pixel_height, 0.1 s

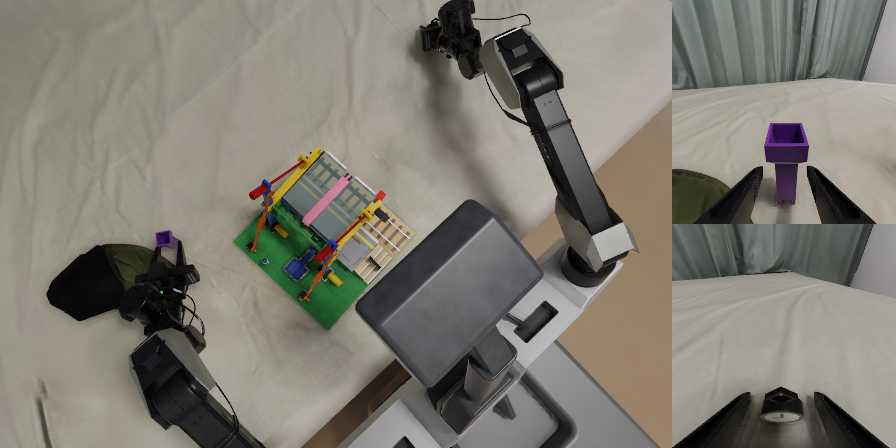R 240 1031 715, -22 62 75, 96 0 28, 54. L -357 1001 159, -18 42 89, 98 0 20, 40. Camera 1060, 0 98 21, 100 0 0

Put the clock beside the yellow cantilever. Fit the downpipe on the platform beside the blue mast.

R433028020498500499496 L170246055500500500495
